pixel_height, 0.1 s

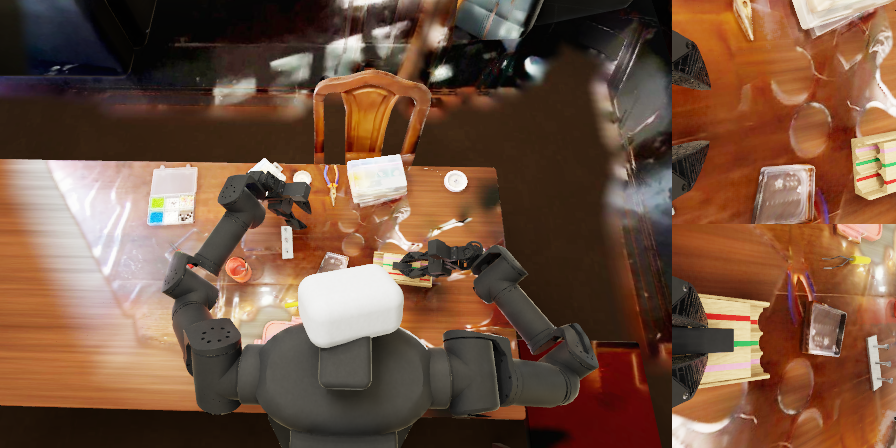R 203 1290 335, -70 71 9, 12 0 99, 22. L -105 1258 485, 48 87 -12, -24 0 -97, 44. Camera 1345, -1 94 35, 100 1 0

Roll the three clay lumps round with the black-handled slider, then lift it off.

R400266051500500500478 L307220087500500500501
